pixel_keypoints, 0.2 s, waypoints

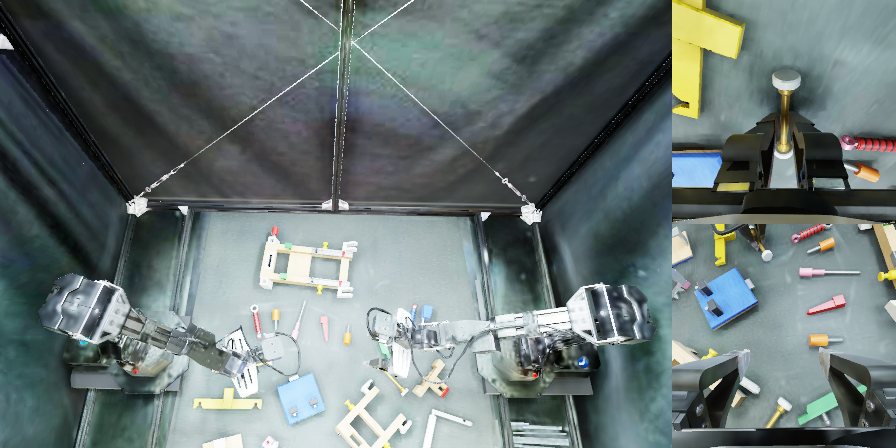R 79 298 1095, -73 29 62, 16 -81 56, 61. L -213 367 1176, 20 35 92, -34 -85 40, 6. Camera 1236, 3 -44 -90

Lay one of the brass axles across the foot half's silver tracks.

R574676500531710500535662500 L399708496416707495419718498
